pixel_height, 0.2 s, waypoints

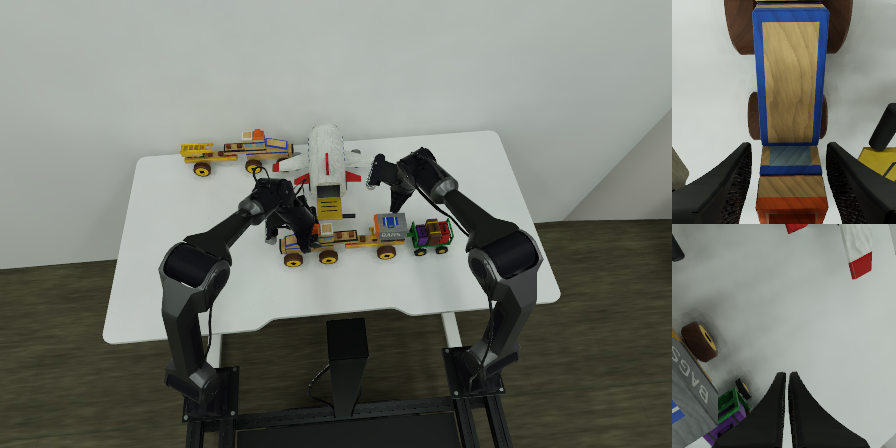R 154 835 579, 0 92 38, 35 -36 86, 2. L -61 903 483, 35 94 3, -10 0 100, 50. Camera 1007, -1 87 50, 100 1 0

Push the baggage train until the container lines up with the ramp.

R399190173500500500499 L315236104500500500460
